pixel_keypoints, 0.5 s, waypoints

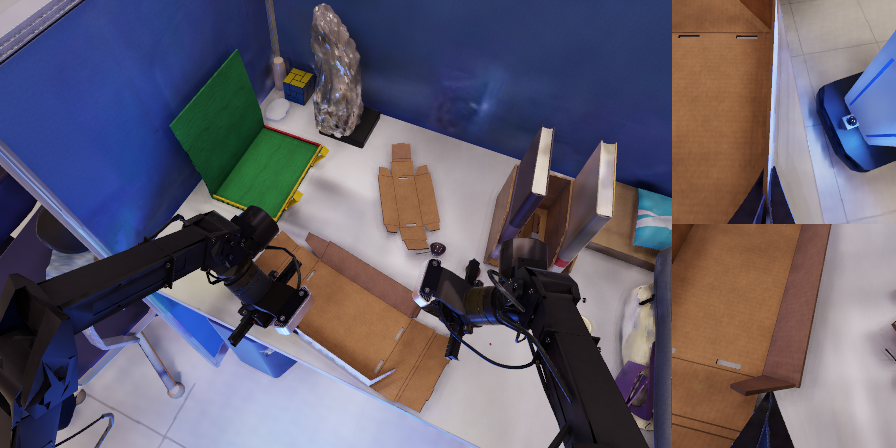R 156 145 732, -58 19 79, 37 -80 47, 0. L -72 177 731, 56 71 43, -57 71 -41, 2. Camera 747, 0 -51 -86

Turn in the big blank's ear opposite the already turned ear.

R673628461606643463609626464 L414588504454662508460649505
